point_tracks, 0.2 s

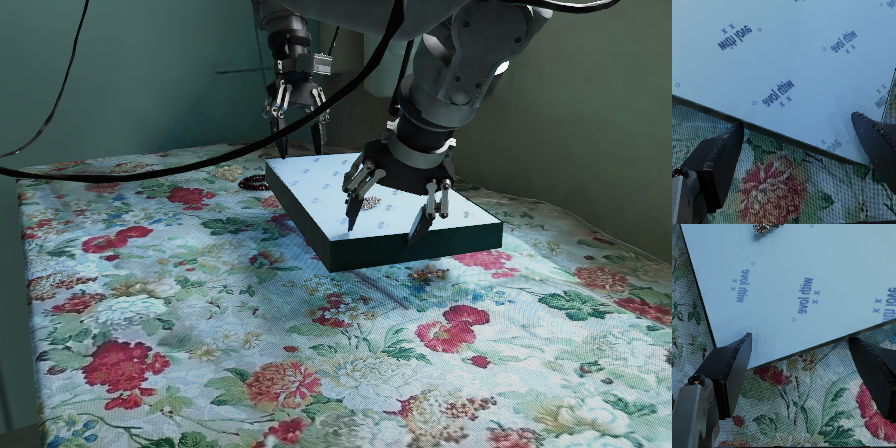R 49 10 722, -22 67 71, 97 25 7, 65. L -53 -105 1011, 11 99 -10, -72 1 -70, 67. Camera 367, 0 -93 -37
0: (413.8, 152.1, 0.637)
1: (342.7, 223.7, 0.719)
2: (417.5, 243.2, 0.725)
10: (293.5, 80.2, 1.023)
11: (279.6, 153.8, 0.981)
12: (322.4, 157.4, 1.042)

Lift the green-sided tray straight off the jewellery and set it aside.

0: (408.0, 148.6, 0.642)
1: (336.8, 219.2, 0.724)
2: (410.7, 238.4, 0.732)
10: (293.5, 80.3, 1.017)
11: (278.9, 153.9, 0.974)
12: (322.2, 158.1, 1.033)
